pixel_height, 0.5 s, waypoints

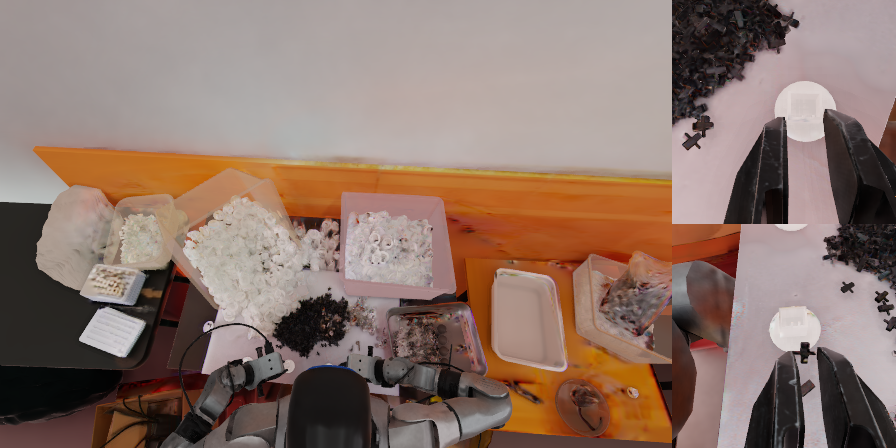R 38 967 68, -80 59 7, 11 3 99, 9. L -117 985 75, 66 72 21, 32 -1 -95, 15. Camera 1004, 2 89 45, 100 -2 0

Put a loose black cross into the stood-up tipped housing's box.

R340370042503497508495 L283367018500500500485
